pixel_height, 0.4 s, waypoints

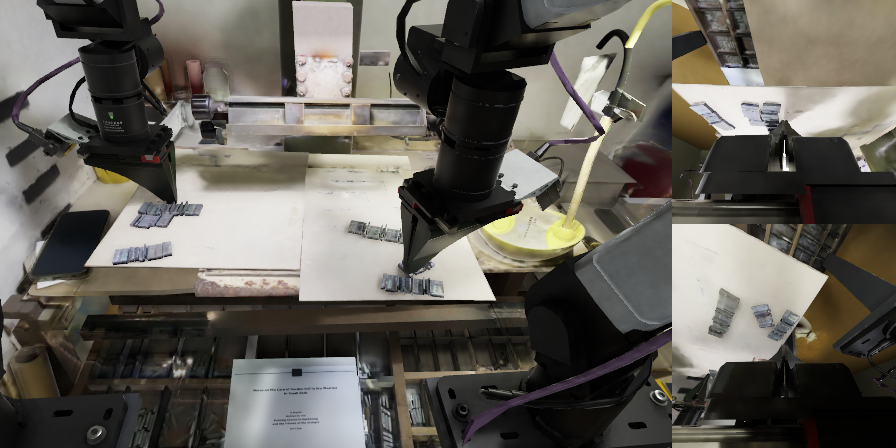R 101 296 327, 2 100 3, 39 2 -92, 0. L -226 330 484, -3 100 -4, -2 4 100, 0. Camera 347, 3 61 79, 100 -4 0

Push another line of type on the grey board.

R428285026491503496500 L163202017492498500500
